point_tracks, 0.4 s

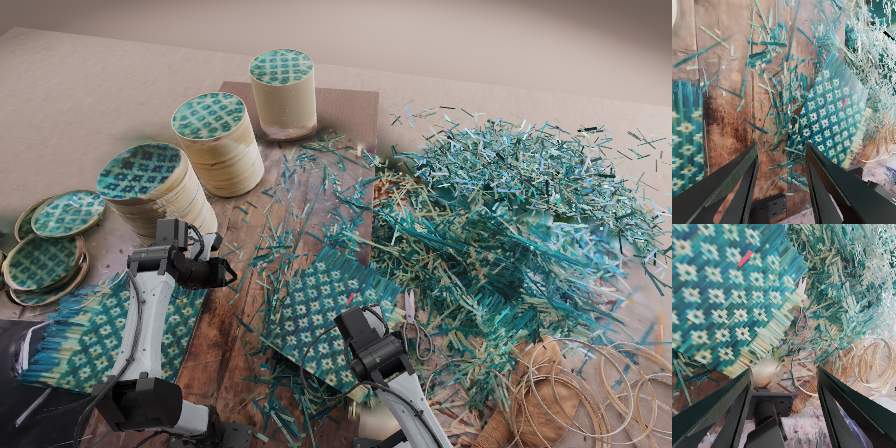R 107 286 805, 24 21 95, 93 -31 -17, 67. L -282 135 890, 36 25 90, 93 -14 -34, 49. Camera 1111, 0 -57 -82
0: (375.4, 357.0, 0.691)
1: (364.6, 354.0, 0.812)
2: (401.0, 344.4, 0.797)
10: (189.6, 271.3, 0.782)
11: (235.9, 276.1, 0.879)
12: (213.6, 278.6, 0.902)

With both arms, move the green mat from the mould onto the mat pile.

0: (352.7, 382.7, 0.704)
1: (357.1, 366.7, 0.827)
2: (383.0, 356.6, 0.804)
10: (204.9, 264.7, 0.845)
11: (252.7, 268.7, 0.920)
12: (237.1, 274.9, 0.952)
